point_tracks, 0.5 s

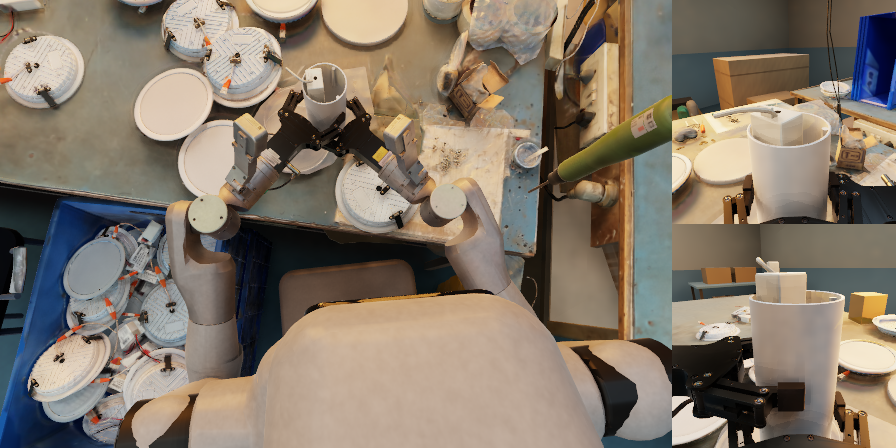R -11 -193 680, -76 -64 12, 65 -75 13, 70. L -24 -198 642, 66 -74 13, 76 64 -12, 70. Camera 778, 0 -18 -98
0: (381.5, 158.3, 0.666)
1: (313.3, 134.5, 0.674)
2: (346.2, 99.0, 0.686)
10: (273.6, 158.0, 0.626)
11: (341.7, 123.2, 0.636)
12: (302.0, 90.9, 0.647)

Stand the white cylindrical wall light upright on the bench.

0: (397.0, 170.6, 0.663)
1: (328.3, 146.4, 0.671)
2: (361.1, 110.6, 0.683)
10: (273.8, 158.2, 0.626)
11: (340.0, 121.8, 0.637)
12: (304.0, 92.6, 0.647)
